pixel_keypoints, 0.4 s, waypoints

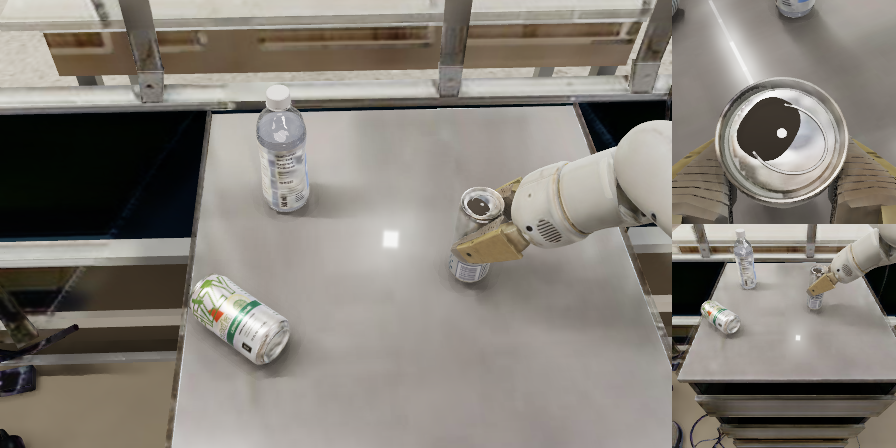R 166 10 880, -65 21 73, 42 -70 57, 59. Camera 771, 0 -63 -78

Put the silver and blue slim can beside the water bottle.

R704460466610517477633459471
